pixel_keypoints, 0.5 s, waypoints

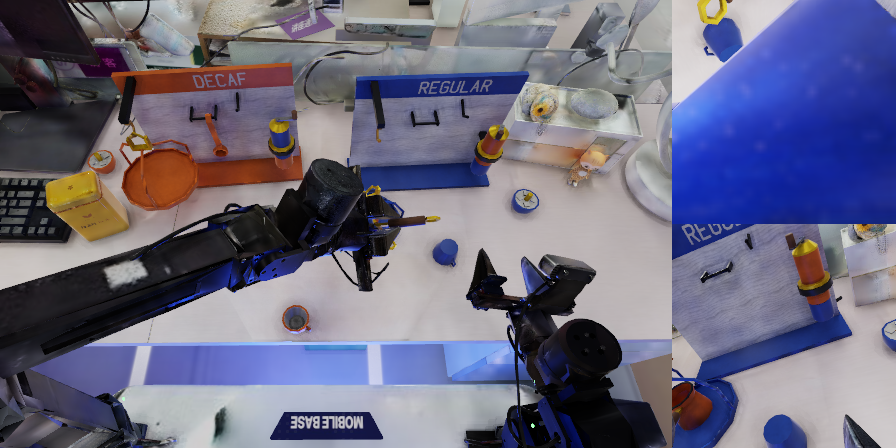R 259 57 607, -8 -76 64, 93 17 32, 79. L 86 -1 582, 71 -8 70, -12 -99 1, 14. Camera 716, 2 -48 -88

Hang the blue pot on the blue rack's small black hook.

R670604355611473329633496377 L489464435554416417559437419
